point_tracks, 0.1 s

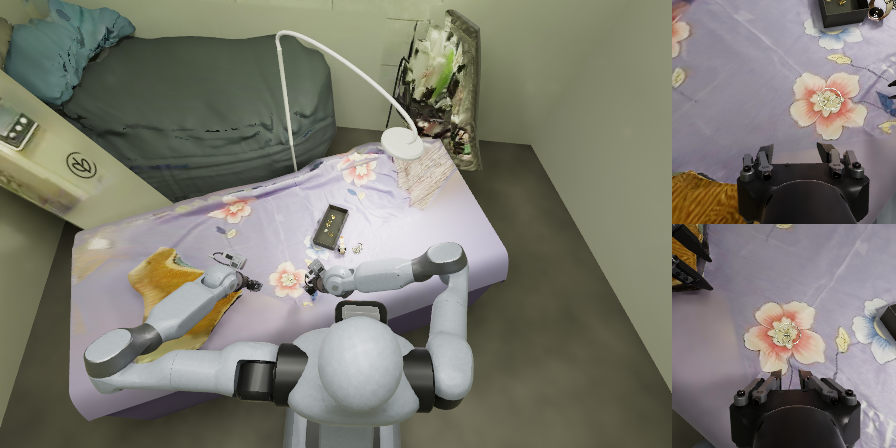R -116 243 1440, -42 19 89, 62 -65 43, 24. L -314 226 1402, 16 18 97, 89 39 -22, 61. Camera 1439, 1 -51 -86
0: (317.9, 283.8, 1.333)
1: (303.1, 289.1, 1.430)
2: (310.3, 281.2, 1.449)
10: (242.2, 281.4, 1.286)
11: (263.8, 286.8, 1.393)
12: (246.2, 277.9, 1.411)

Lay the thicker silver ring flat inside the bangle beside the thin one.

0: (317.8, 283.9, 1.331)
1: (302.9, 289.0, 1.429)
2: (310.0, 281.2, 1.447)
10: (242.2, 281.4, 1.286)
11: (264.0, 286.8, 1.393)
12: (246.0, 277.8, 1.411)
